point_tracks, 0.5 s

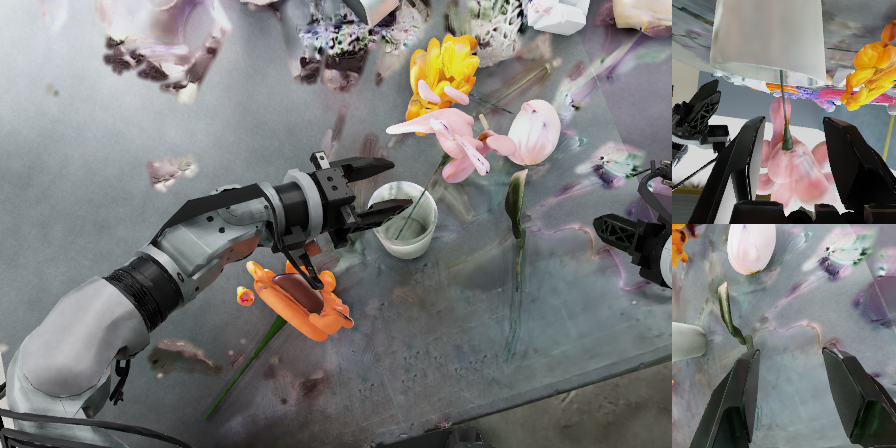R 277 6 762, -29 -24 93, 92 19 34, 41. L 56 -39 769, 86 -22 46, -41 -84 36, 39. Camera 854, -6 -23 -97
0: (711.9, 265.9, 0.651)
1: (596.0, 223.8, 0.752)
2: (645.7, 235.5, 0.773)
10: (284.1, 210.7, 0.714)
11: (380.2, 160.2, 0.780)
12: (406.1, 209.3, 0.759)

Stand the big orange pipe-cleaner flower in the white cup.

0: (712.0, 265.8, 0.651)
1: (596.1, 223.8, 0.752)
2: (645.6, 235.3, 0.772)
10: (241.3, 246.3, 0.669)
11: (332.3, 191.0, 0.752)
12: (365.1, 240.4, 0.730)
